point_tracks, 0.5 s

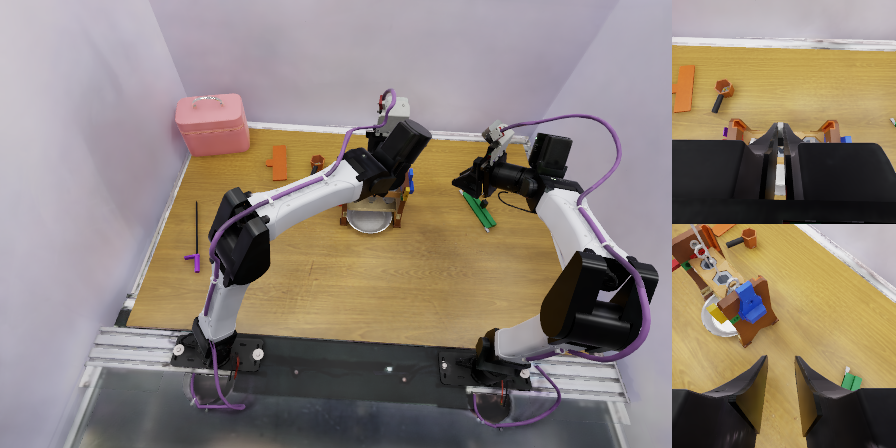R 299 -113 839, -67 -35 65, 69 -60 40, 29. L 103 -173 825, 2 -60 80, 100 4 1, 4. Camera 843, 2 -54 -84
0: (510.4, 191.2, 0.760)
1: (454.7, 182.5, 0.829)
2: (466.0, 171.4, 0.848)
10: (384.2, 175.6, 0.729)
11: (384.7, 151.1, 0.825)
12: (374.3, 150.7, 0.825)

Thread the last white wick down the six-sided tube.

0: (510.4, 191.2, 0.760)
1: (454.6, 182.6, 0.828)
2: (466.1, 171.3, 0.849)
10: (381.8, 187.6, 0.762)
11: (382.3, 162.5, 0.858)
12: (374.1, 162.1, 0.858)
